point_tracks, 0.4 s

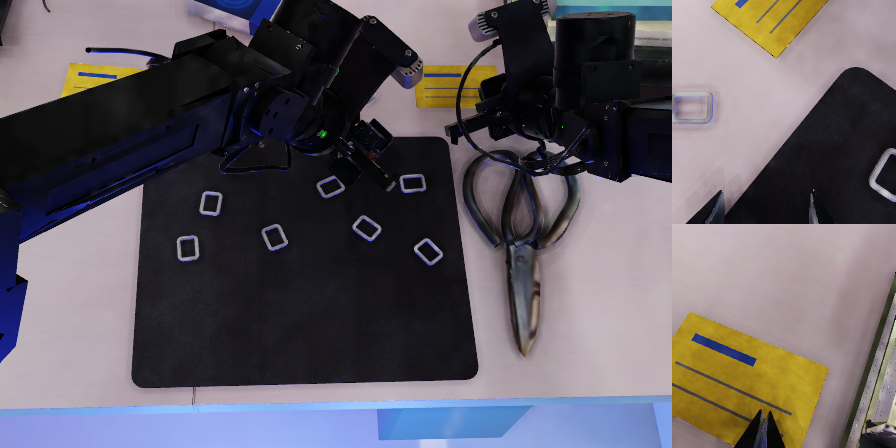R 157 -134 856, -34 -27 90, 91 -35 24, 0. L 18 -85 808, 39 6 92, 66 68 -33, 39. Camera 703, 5 -46 -89
0: (554.8, 111.4, 0.748)
1: (479.4, 97.0, 0.854)
2: (496.1, 91.0, 0.859)
10: (301.6, 115.1, 0.698)
11: (375.2, 156.5, 0.799)
12: (335.1, 117.7, 0.818)

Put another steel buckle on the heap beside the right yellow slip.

0: (553.4, 117.8, 0.752)
1: (479.3, 106.5, 0.859)
2: (496.0, 100.6, 0.864)
10: (332.4, 160.6, 0.667)
11: (408.5, 194.1, 0.766)
12: (365.1, 151.7, 0.785)
